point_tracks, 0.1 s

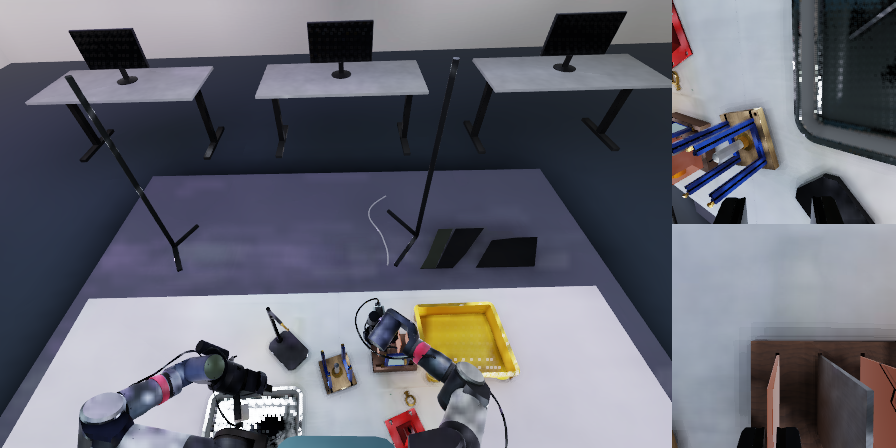R 166 436 1250, 2 43 90, 100 -5 1, 3. L -229 540 1050, 60 55 58, -80 40 45, 29. Camera 1337, -3 -69 -73
0: (382.4, 333.2, 1.142)
1: (376.0, 337.2, 1.250)
2: (381.9, 336.9, 1.250)
10: (236.4, 380.5, 0.981)
11: (260.0, 391.7, 1.061)
12: (270.6, 389.1, 1.039)

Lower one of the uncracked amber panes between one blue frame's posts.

0: (382.6, 332.3, 1.135)
1: (376.5, 336.5, 1.244)
2: (381.7, 336.2, 1.244)
10: (236.5, 380.4, 0.981)
11: (259.9, 391.6, 1.061)
12: (270.7, 389.0, 1.039)
